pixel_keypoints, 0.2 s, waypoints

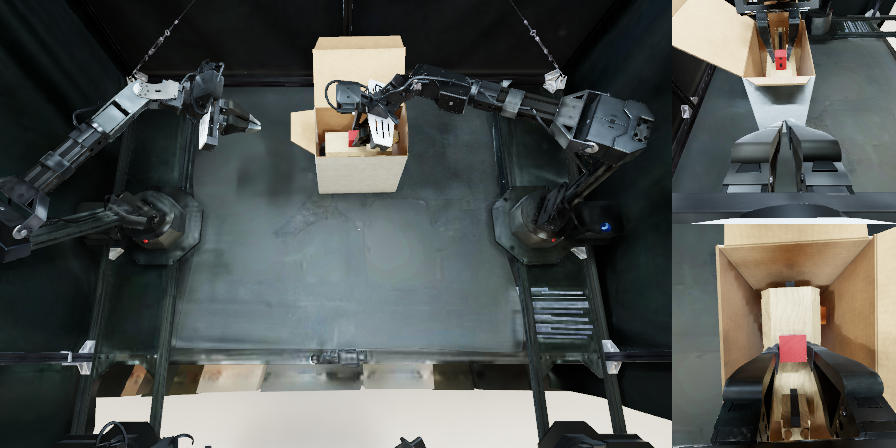R 44 -194 939, -50 30 81, -3 -94 33, 24. L -170 -206 871, 86 14 49, 0 96 -29, 0. Camera 1022, 0 -30 -95

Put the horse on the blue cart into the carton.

R550335514519381517519370509 L360329499419359499419347499
